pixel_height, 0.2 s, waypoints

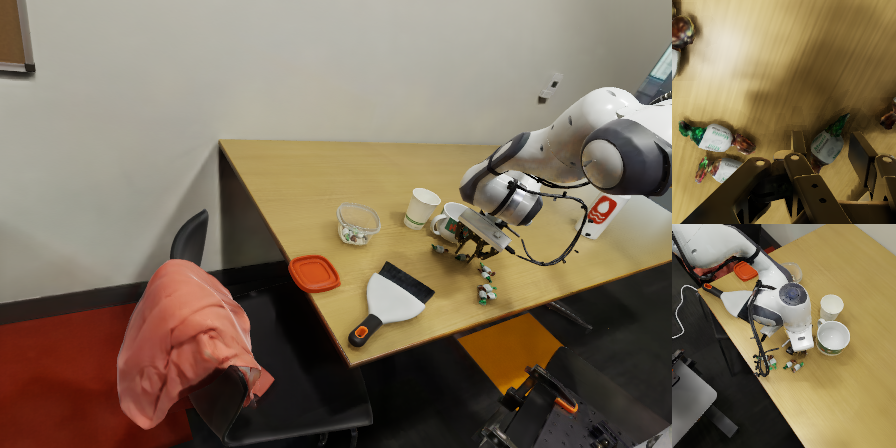R 578 642 923, -1 99 13, -75 -9 65, 38. Camera 666, 16 56 81, 96 -28 0

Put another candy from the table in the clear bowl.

R463255016501499500489
